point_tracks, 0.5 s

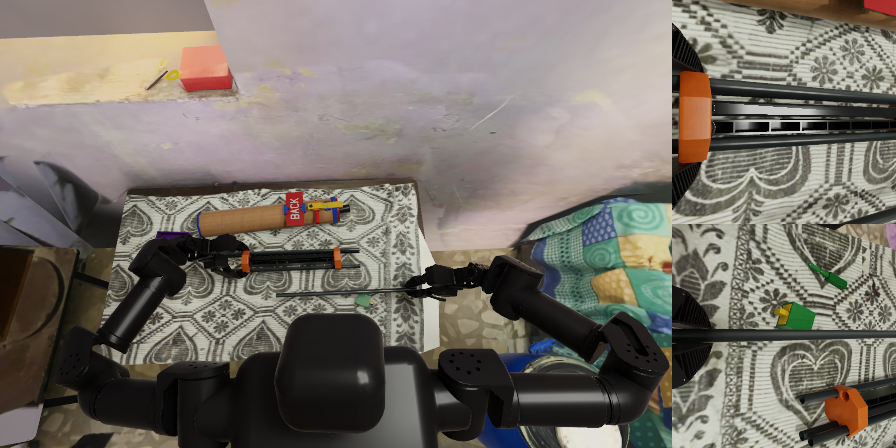R 226 196 1087, -62 30 73, -4 -94 35, 12. L -287 124 1155, 55 27 79, 4 94 -35, 68. Camera 1153, -1 -35 -94
0: (444.0, 281.7, 1.000)
1: (411.4, 294.3, 1.081)
2: (410.2, 283.8, 1.092)
10: (216.0, 254.9, 1.060)
11: (245.7, 276.2, 1.139)
12: (246.9, 249.4, 1.170)

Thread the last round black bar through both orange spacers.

0: (486.9, 269.1, 1.010)
1: (451.1, 280.6, 1.094)
2: (450.1, 274.1, 1.101)
10: (215.9, 254.9, 1.060)
11: (245.8, 273.6, 1.142)
12: (246.8, 251.8, 1.167)
